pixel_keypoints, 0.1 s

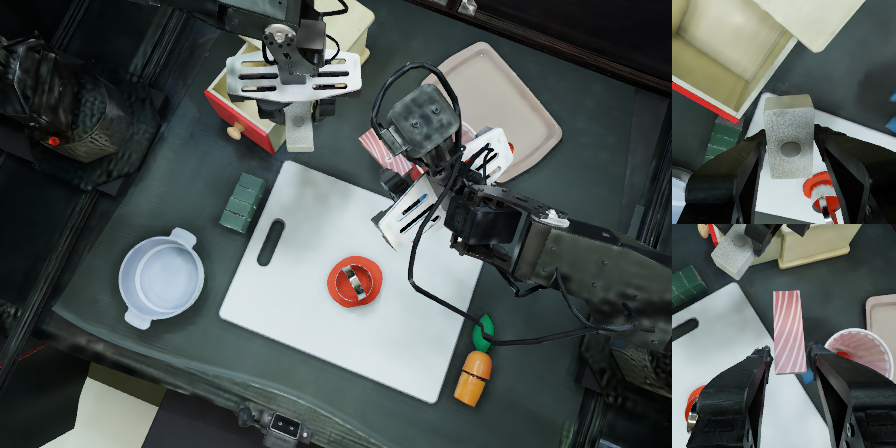R 74 -69 508, -36 -41 84, 79 -61 4, 24. L -51 -146 582, -2 14 99, 100 -5 3, 35. Camera 697, 1 -15 -99

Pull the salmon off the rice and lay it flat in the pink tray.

R659401465577397484600365488 L439245486458318487443315490
